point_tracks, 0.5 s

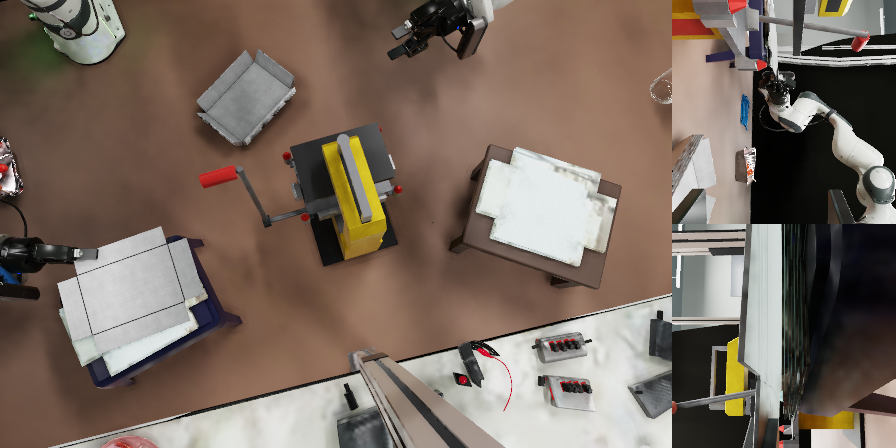R -502 62 910, 100 -1 0, 0 21 98, 3. L 127 -391 970, -85 51 -11, 0 -21 -98, 70. Camera 1078, 0 -21 -98
0: (33.6, 254.9, 0.909)
1: (89.0, 253.5, 0.898)
2: (95.1, 255.1, 0.921)
10: (439.2, 20.3, 0.983)
11: (396.6, 32.6, 0.926)
12: (391.6, 57.4, 1.014)

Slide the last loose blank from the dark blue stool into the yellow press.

0: (60.0, 186.9, 0.910)
1: (115.3, 180.6, 0.899)
2: (120.3, 183.7, 0.918)
10: (439.2, 20.3, 0.983)
11: (396.6, 32.5, 0.926)
12: (391.6, 57.5, 1.014)
